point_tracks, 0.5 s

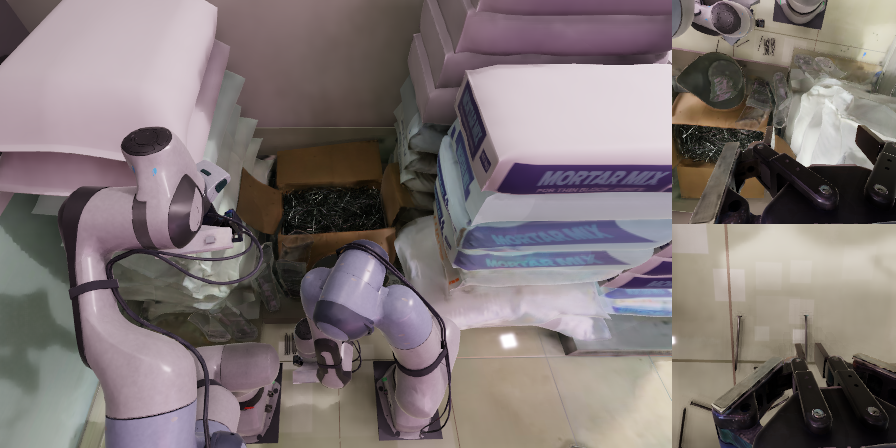R -82 513 1265, 0 63 78, -100 6 -5, 18. L -281 41 802, -3 47 88, -98 15 -12, 88. Camera 1379, 2 -54 -84
0: (311.5, 354.5, 1.172)
1: (318.6, 365.2, 1.266)
2: (308.0, 366.1, 1.264)
10: (197.0, 216.2, 0.696)
11: (189.5, 245.8, 0.795)
12: (237.6, 238.3, 0.808)

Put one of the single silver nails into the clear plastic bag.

0: (311.1, 356.2, 1.180)
1: (317.9, 366.8, 1.274)
2: (307.4, 367.6, 1.272)
